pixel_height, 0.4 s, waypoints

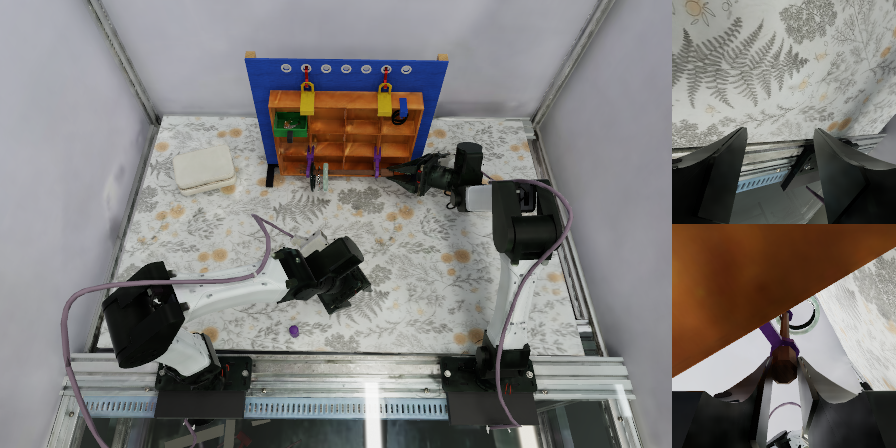R 147 869 649, -85 25 47, -1 87 -50, 21. L 47 886 332, 39 86 33, 76 -50 42, 57. Camera 981, 0 87 50, 100 0 0

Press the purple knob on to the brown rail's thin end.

R393172111500500500488 L332317090507513533499
